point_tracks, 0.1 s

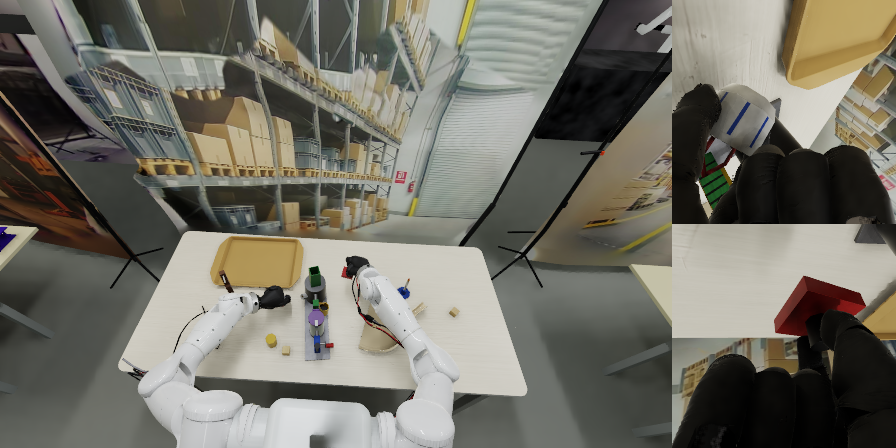R 51 200 1281, -71 30 64, -28 71 -65, 15, tips 18 -125 200, 17 -150 193, -3 -123 128, 10 -123 116, 29 -121 107. L -240 326 1279, 16 49 86, 79 -58 18, 40, tips -9 119 223, -9 168 206, -14 122 126, 0 125 114, 14 123 106. Camera 1255, 3 -66 -75
0: (369.4, 264.2, 1.205)
1: (348.8, 266.9, 1.293)
2: (346.7, 273.4, 1.270)
3: (0.018, -0.125, 0.200)
4: (0.017, -0.150, 0.193)
5: (-0.003, -0.123, 0.128)
6: (0.010, -0.123, 0.116)
7: (0.029, -0.121, 0.107)
10: (270.9, 291.2, 1.176)
11: (286.2, 294.9, 1.285)
12: (274.8, 303.6, 1.274)
13: (-0.009, 0.119, 0.223)
14: (-0.009, 0.168, 0.206)
15: (-0.014, 0.122, 0.126)
16: (0.000, 0.125, 0.114)
17: (0.014, 0.123, 0.106)

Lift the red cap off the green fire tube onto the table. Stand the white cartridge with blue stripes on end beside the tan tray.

0: (370.0, 267.2, 1.221)
1: (349.9, 269.6, 1.310)
2: (347.9, 274.9, 1.291)
3: (0.017, -0.125, 0.200)
10: (270.6, 291.4, 1.180)
11: (285.8, 296.0, 1.286)
12: (276.1, 304.2, 1.276)
13: (-0.010, 0.119, 0.223)
